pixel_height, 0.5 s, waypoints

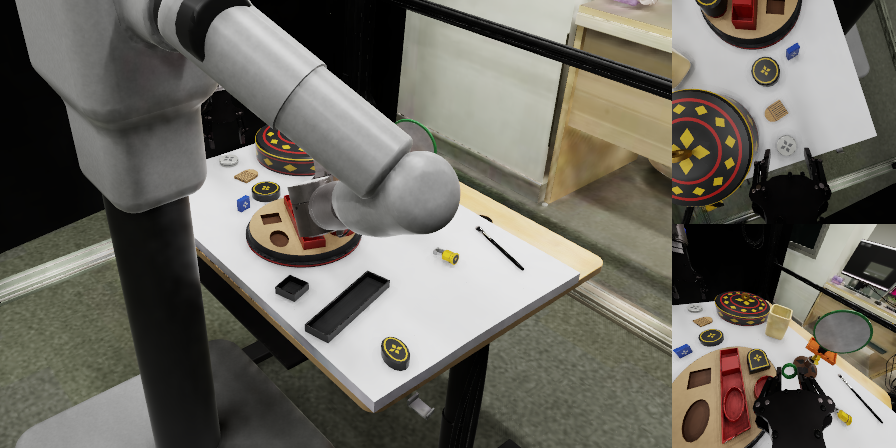R 37 665 1127, 25 40 88, 95 -28 -15, 28. L -246 724 1438, 12 94 -32, -93 -1 -36, 61. Camera 783, 0 55 83, 100 0 0

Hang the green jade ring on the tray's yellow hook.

R375189113522524506472 L227140059500500500501
